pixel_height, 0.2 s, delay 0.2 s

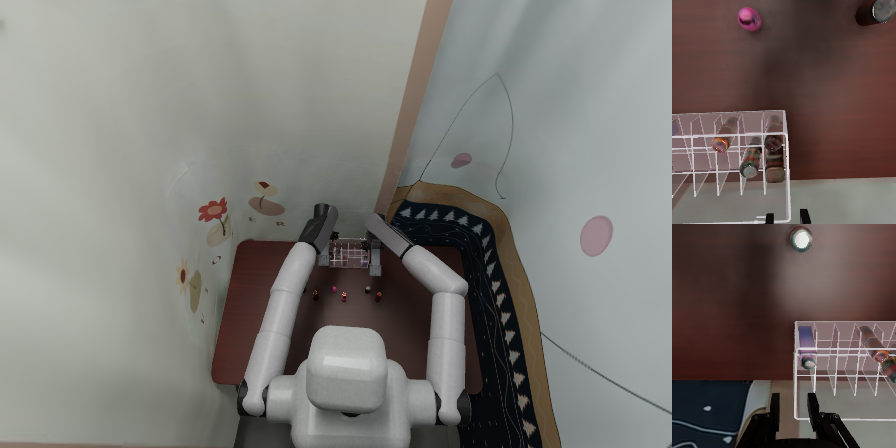R 142 1250 661, 2 98 20, -100 1 5, 26. L -31 1266 718, 4 97 22, -100 3 5, 25. Camera 1380, 0 85 53, 100 0 0

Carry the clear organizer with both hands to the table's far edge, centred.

R371249142501499500499 L326241150504501494500
